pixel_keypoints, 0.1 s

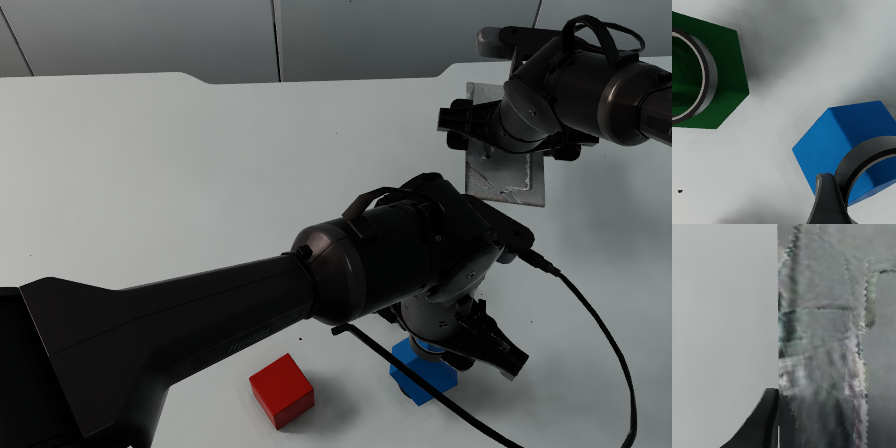R 197 -98 734, 8 9 99, 99 12 -9, 89. L 93 104 595, 12 45 89, 77 52 -36, 46. Camera 667, 0 -57 -82

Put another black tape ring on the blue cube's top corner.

R690335500625369499709381501 L596618533616705531570656523
